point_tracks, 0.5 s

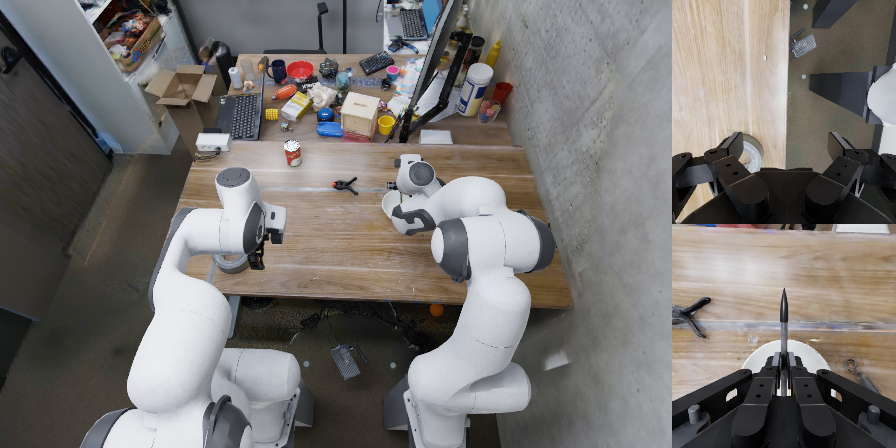R 242 -133 1304, 2 1 100, 100 -1 -2, 7. L -205 81 1000, 1 54 84, -3 84 -54, 85. Camera 1195, -2 -52 -86
0: (407.8, 183.6, 1.184)
1: (398.2, 187.8, 1.304)
2: (405.5, 187.7, 1.304)
10: (254.3, 230.1, 0.899)
11: (260.4, 269.6, 0.971)
12: (265.6, 236.7, 1.028)

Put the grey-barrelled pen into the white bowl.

0: (410.1, 182.7, 1.193)
1: (401.0, 186.6, 1.313)
2: (406.6, 186.4, 1.313)
